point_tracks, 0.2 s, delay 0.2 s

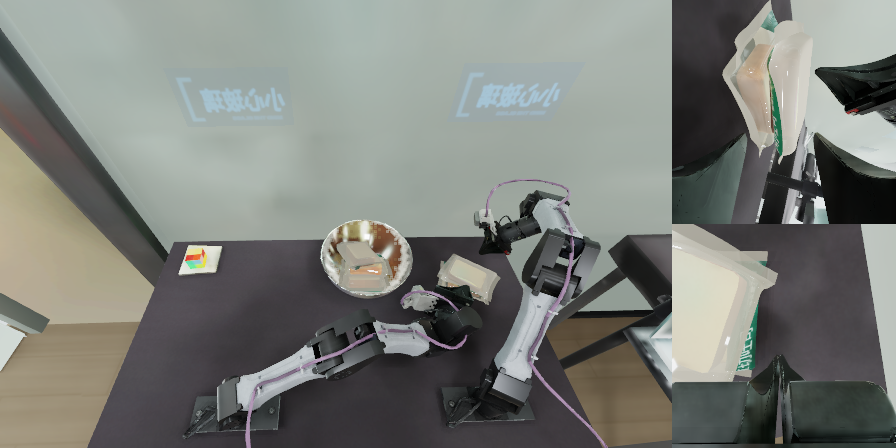R 477 89 950, -62 40 68, 23 -74 64, 0. L 374 213 875, 34 -50 79, 14 -81 -57, 61. Camera 863, 0 -66 -75
0: (520.4, 237.9, 0.869)
1: (482.2, 253.7, 0.944)
2: (481.7, 248.9, 0.957)
10: (460.2, 325.9, 0.780)
11: (465.7, 285.5, 0.852)
12: (455.2, 303.6, 0.899)

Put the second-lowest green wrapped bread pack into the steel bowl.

0: (516.7, 243.2, 0.880)
1: (479.3, 258.6, 0.955)
2: (478.7, 253.7, 0.967)
10: (462.1, 319.1, 0.795)
11: (468.4, 280.3, 0.867)
12: (457.3, 298.5, 0.914)
